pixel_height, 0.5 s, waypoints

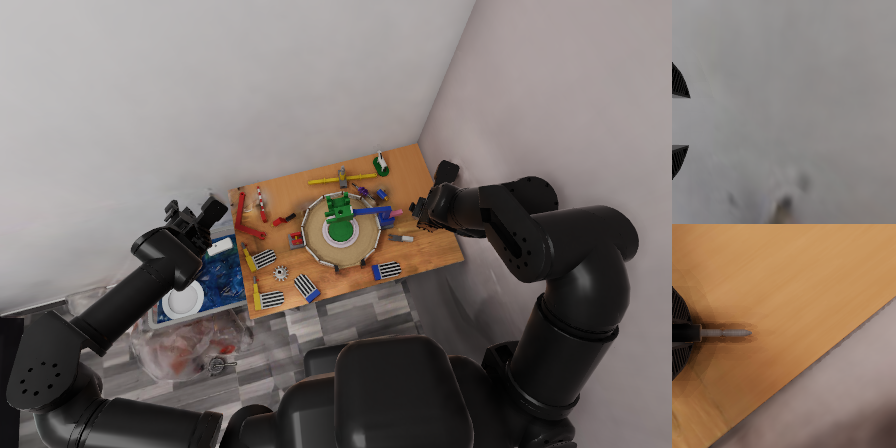R 247 891 315, 10 97 24, 92 0 -38, 12. L -465 847 328, -50 54 68, 53 81 -25, 31. Camera 908, -1 95 31, 100 1 0

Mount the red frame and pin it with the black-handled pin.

R422217017500500500488 L189217041482470464501
